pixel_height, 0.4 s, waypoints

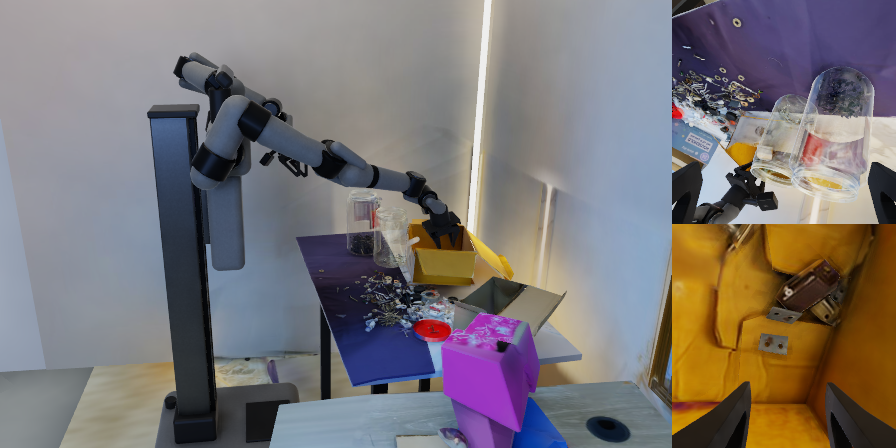R 334 724 1788, 26 95 18, 93 -29 21, 39. L -115 557 2007, 40 85 -35, 21 28 94, 89. Camera 826, 0 34 94, 100 0 0

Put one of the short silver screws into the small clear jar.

R439235145486452503486 L301173269500500500500
